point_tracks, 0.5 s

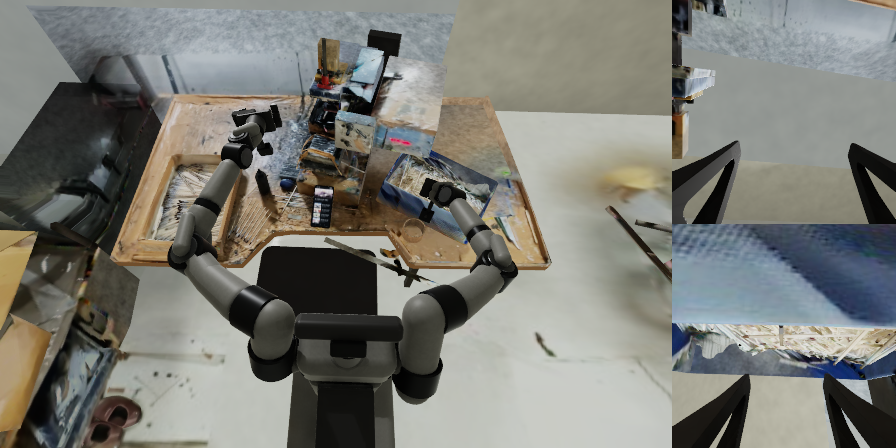R 369 -117 1279, 28 -8 95, -89 -39 23, 59. L -235 -353 1081, -3 -70 71, -99 13 8, 89. Camera 1192, -1 -52 -86
0: (436.8, 191.7, 1.164)
1: (447.4, 195.9, 1.270)
2: (426.9, 187.9, 1.288)
10: (254.8, 129.2, 0.995)
11: (242.9, 112.2, 1.085)
12: (277.1, 106.6, 1.076)

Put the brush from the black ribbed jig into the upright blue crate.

0: (438.9, 187.8, 1.113)
1: (454.6, 194.3, 1.214)
2: (424.5, 182.9, 1.241)
10: (254.9, 129.3, 0.995)
11: (242.7, 112.2, 1.085)
12: (277.3, 106.5, 1.076)
